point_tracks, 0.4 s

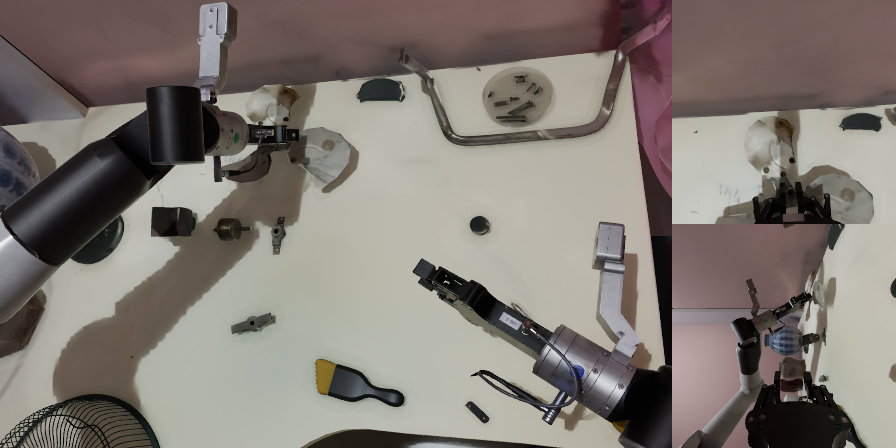R 106 60 594, -76 -47 46, 29 39 88, 32. L -94 -134 826, 32 -12 94, 95 0 -32, 14. Camera 700, -29 -39 -87
0: (532.2, 339.1, 0.540)
1: (428.7, 270.7, 0.572)
2: (435.0, 284.8, 0.617)
10: (236.1, 134.1, 0.714)
11: (284.8, 136.3, 0.821)
12: (265.0, 137.4, 0.832)

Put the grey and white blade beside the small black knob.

0: (532.3, 338.9, 0.540)
1: (428.8, 270.6, 0.572)
2: (435.1, 284.7, 0.618)
10: (235.1, 132.6, 0.711)
11: (279.9, 134.5, 0.820)
12: (268.0, 135.2, 0.827)
